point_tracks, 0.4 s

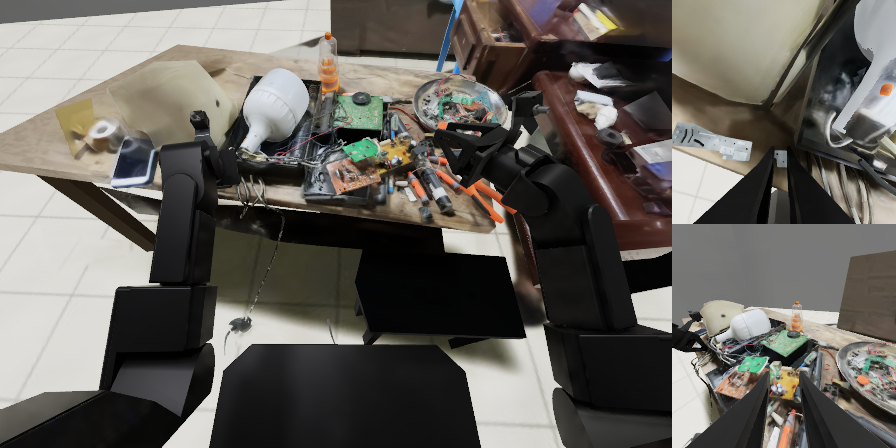R 187 -154 457, -60 -64 47, 80 -48 36, 29. L -246 -104 591, -11 -4 99, 98 -15 10, 13. Base. Camera 475, 0 -50 -86
0: (512.3, 171.6, 0.400)
1: (437.6, 137.8, 0.448)
2: (456.5, 127.2, 0.466)
10: (202.1, 167.0, 0.472)
11: (230.9, 175.5, 0.593)
12: (215.5, 177.5, 0.589)
base: (0.000, 0.000, 0.000)

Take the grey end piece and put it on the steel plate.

0: (500.9, 170.2, 0.410)
1: (426.5, 136.8, 0.441)
2: (443.3, 123.7, 0.461)
10: (196.9, 166.2, 0.463)
11: (232.0, 179.0, 0.583)
12: (219.5, 181.3, 0.582)
